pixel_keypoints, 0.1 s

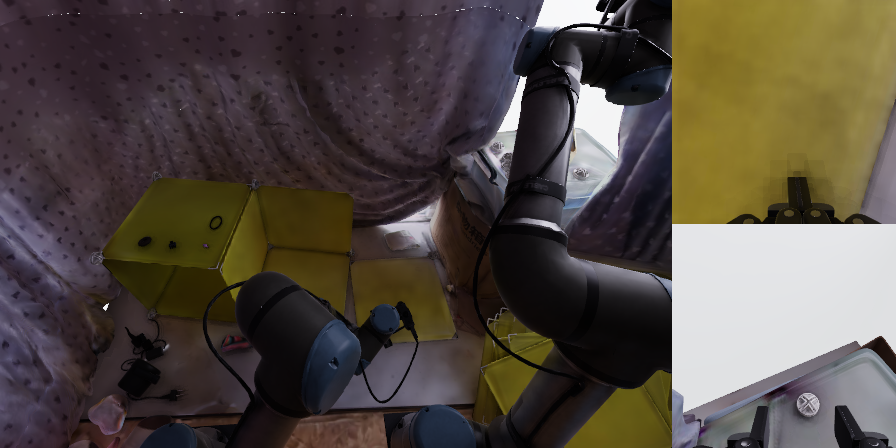R 568 -350 753, 24 -2 97, 94 27 -23, 47. L 155 368 1093, 11 41 91, 35 84 -42, 0. Camera 1094, -1 -65 -76

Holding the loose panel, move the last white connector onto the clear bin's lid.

R755247494711282496745290493 L545652500
